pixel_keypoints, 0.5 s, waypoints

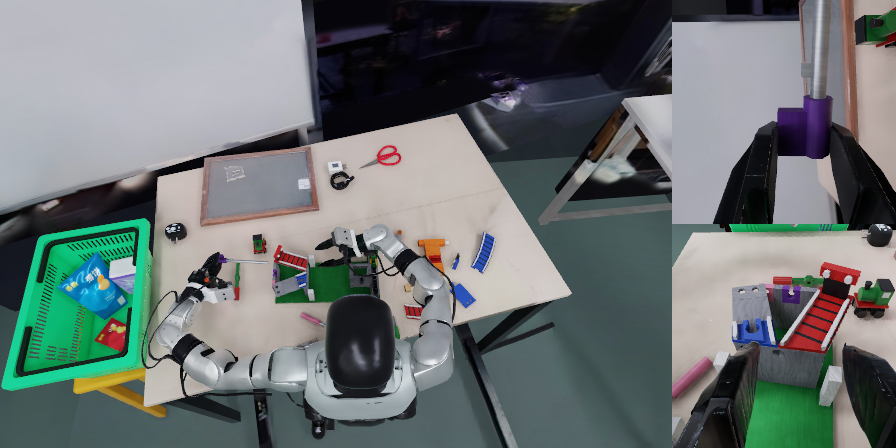R -41 88 1070, -92 31 24, -16 -85 50, 49. L -312 93 1041, 30 -69 66, -2 69 73, 27. Camera 1095, -2 -51 -86

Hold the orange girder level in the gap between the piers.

R526528500487567498483530502 L366621551388577549386570571
